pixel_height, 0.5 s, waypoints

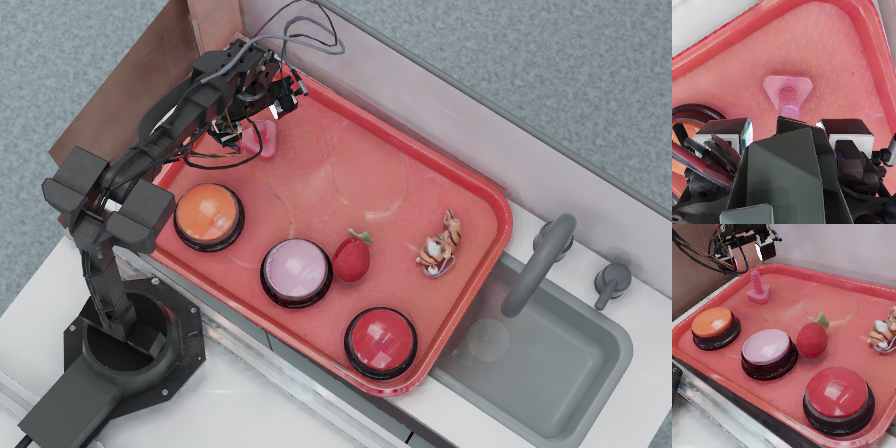R -97 1248 498, -1 100 -1, 87 1 50, 42. Camera 1341, 0 96 28, 100 0 0

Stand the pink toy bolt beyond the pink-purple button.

R259132051500499500500
